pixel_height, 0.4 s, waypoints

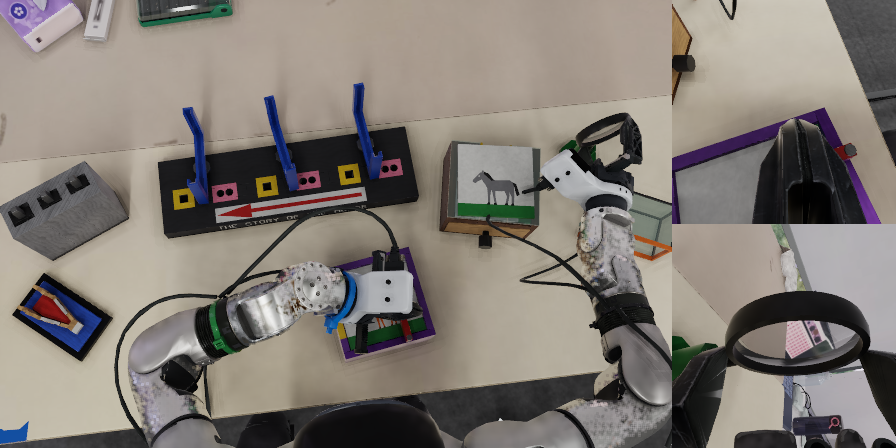R 369 851 370, 19 22 96, 40 -91 13, 75. L 100 860 133, 82 57 -6, -7 -1 -100, 0. Camera 958, 0 96 28, 100 0 0

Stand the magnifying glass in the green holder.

R606137106500500500506 L414310098500500500500
